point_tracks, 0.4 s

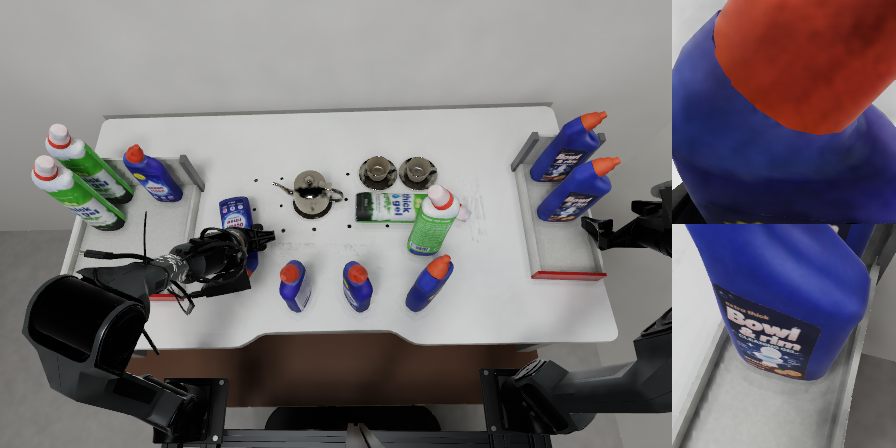R 513 -17 752, -18 -33 93, 96 -28 8, 99. L -208 33 876, -9 -7 99, -98 19 -7, 68. Camera 862, -3 -41 -91
0: (674.3, 238.0, 0.641)
1: (583.6, 223.9, 0.748)
2: (641.6, 205.7, 0.757)
10: (229.8, 246.6, 0.757)
11: (218.9, 243.4, 0.873)
12: (259.7, 235.7, 0.879)

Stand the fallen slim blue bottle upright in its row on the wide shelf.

0: (674.1, 238.1, 0.641)
1: (583.5, 224.0, 0.748)
2: (641.5, 205.8, 0.758)
10: (229.4, 244.2, 0.749)
11: (228.6, 238.0, 0.866)
12: (250.9, 233.9, 0.869)
